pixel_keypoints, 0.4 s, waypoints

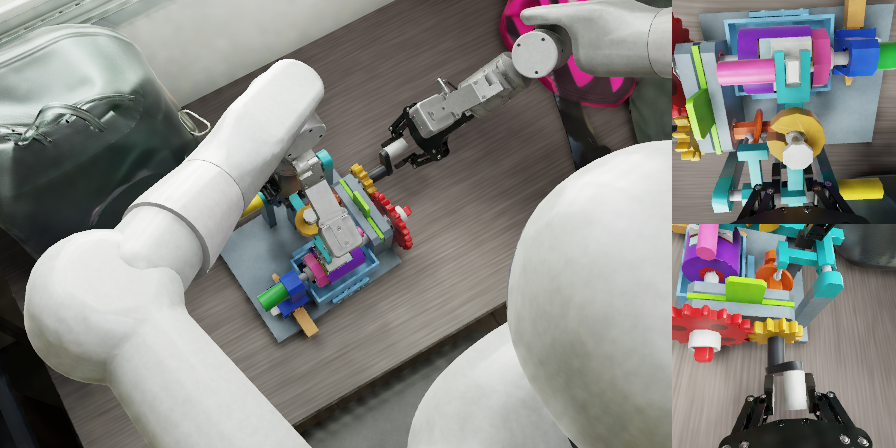R 92 -107 1223, -69 46 56, -55 -84 1, 28. L -59 -42 1173, 0 32 95, -83 53 -18, 20. Camera 1220, 0 -32 -95

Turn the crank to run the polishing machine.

R633338497577421498561385497 L456404501449464501470445500
